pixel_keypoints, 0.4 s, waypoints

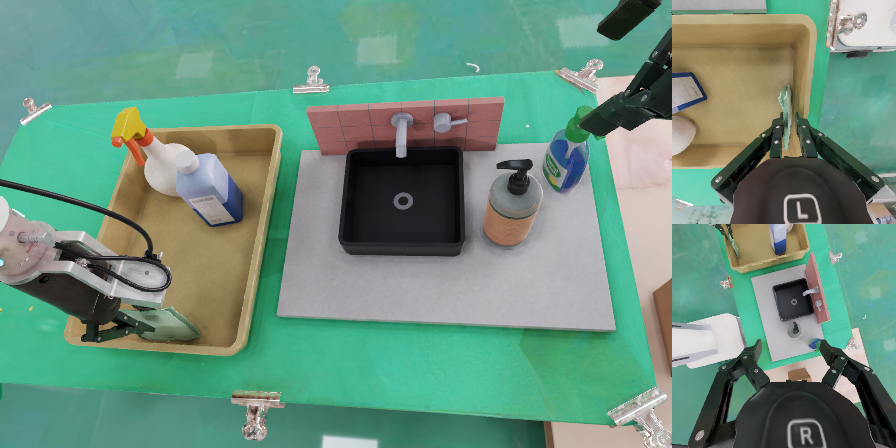R 212 -116 382, -23 29 93, 34 -87 36, 96. L -275 139 683, 19 47 86, -10 88 -46, 19. Camera 700, -19 -44 -88

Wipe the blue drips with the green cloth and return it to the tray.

R886124500746377498767210502 L261607497308672494317628498
